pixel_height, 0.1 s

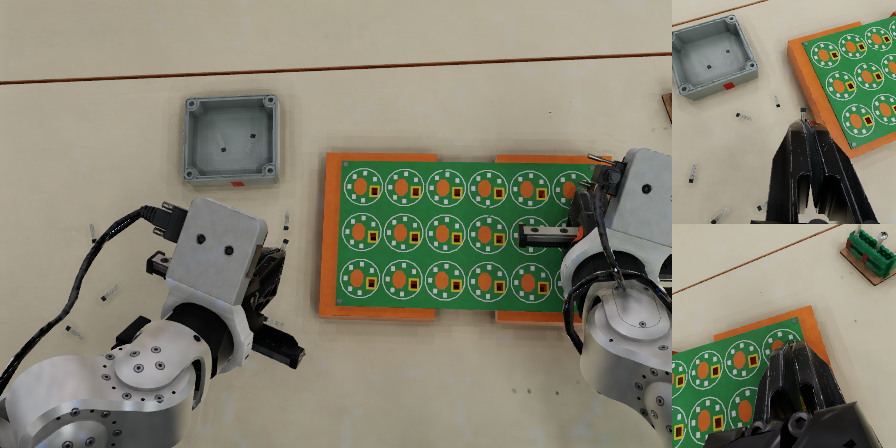R 140 657 195, 3 64 77, 100 0 -4, 3. L -100 627 144, 34 69 64, 91 -8 -40, 2. Camera 690, -8 96 26, 100 8 0

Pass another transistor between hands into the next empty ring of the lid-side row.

R587198033500500500506 L284249084512519494498
